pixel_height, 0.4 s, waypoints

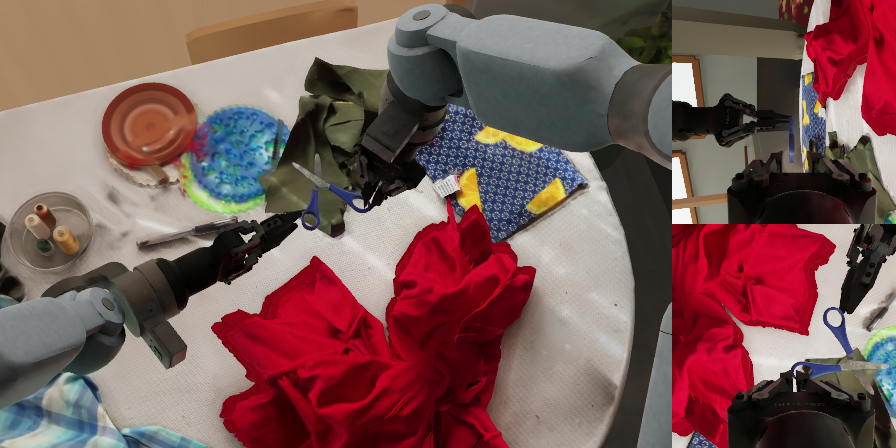R 44 1092 473, -21 96 -16, -82 -8 57, 5. L -56 1078 441, 80 25 54, -21 97 -14, 29. Camera 1236, 0 93 38, 100 0 0

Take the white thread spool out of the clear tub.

R460182125511497488495 L174230143464464486502
